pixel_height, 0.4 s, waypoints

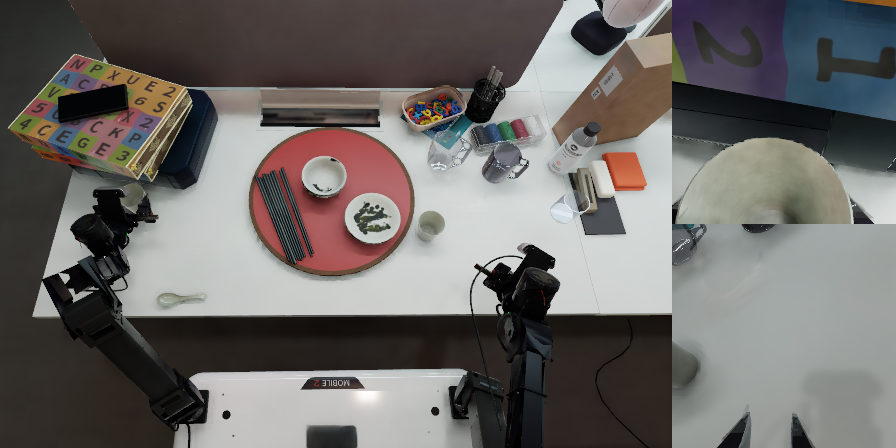R 381 872 266, 19 67 71, 86 24 -45, 18. L -511 965 485, -1 34 94, 100 0 1, 66. Camera 1024, 1 92 39, 100 -1 0

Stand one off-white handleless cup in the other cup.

R504270152500500500499 L131203063500499500459
